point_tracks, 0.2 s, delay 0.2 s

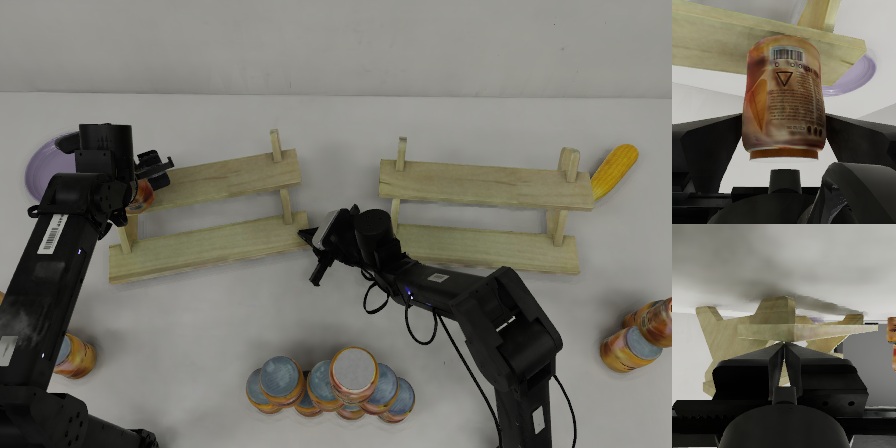R -63 20 939, -82 -22 53, -48 79 -40, 0. L -351 -72 806, -31 -18 93, -89 40 -22, 65. Camera 892, -1 -47 -88
0: (355.5, 250.4, 0.875)
1: (306.0, 230.5, 0.943)
2: (300.8, 238.8, 0.935)
10: (115.9, 188.3, 0.694)
11: (98.1, 190.2, 0.797)
12: (148.7, 170.9, 0.816)

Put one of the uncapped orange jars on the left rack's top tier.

0: (356.3, 252.9, 0.880)
1: (308.0, 234.1, 0.952)
2: (302.8, 242.2, 0.943)
10: (118.4, 181.4, 0.732)
11: (103.7, 182.0, 0.834)
12: (139.7, 166.2, 0.849)
